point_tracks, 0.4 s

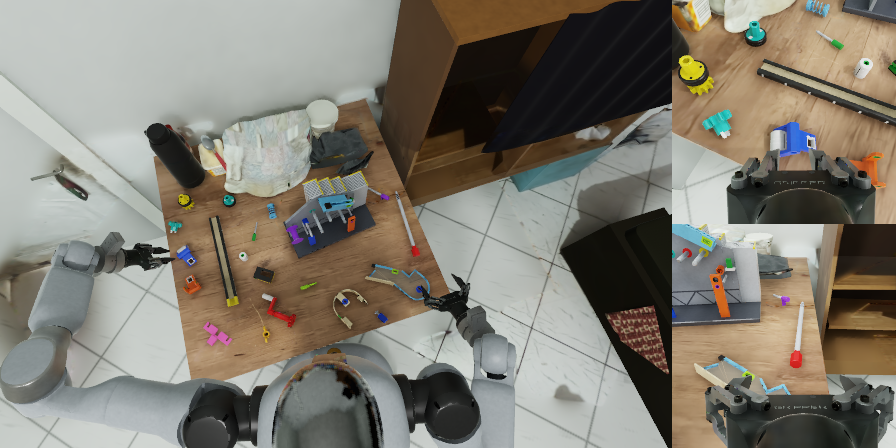R 313 173 1151, -26 -52 82, 94 -32 10, 102. L -556 104 1233, 43 2 90, 66 68 -33, 36. Camera 1264, -1 -36 -93
0: (456.2, 306.0, 1.053)
1: (418.1, 285.8, 1.145)
2: (453.7, 272.7, 1.157)
10: (137.1, 257.2, 1.125)
11: (174.3, 260.9, 1.224)
12: (165.7, 249.2, 1.242)

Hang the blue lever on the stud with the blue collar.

10: (143.6, 256.3, 1.144)
11: (179.4, 260.2, 1.243)
12: (171.1, 248.9, 1.261)
